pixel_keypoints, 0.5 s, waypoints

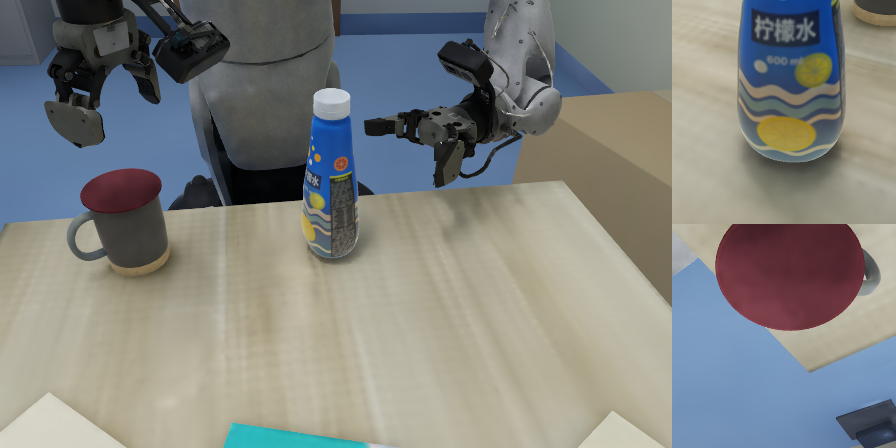R -231 -108 588, -2 79 61, -42 55 -72, 103. L 76 -97 714, -81 35 -47, -58 -50 64, 120. Camera 478, 2 -79 -61

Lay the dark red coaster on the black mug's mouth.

done
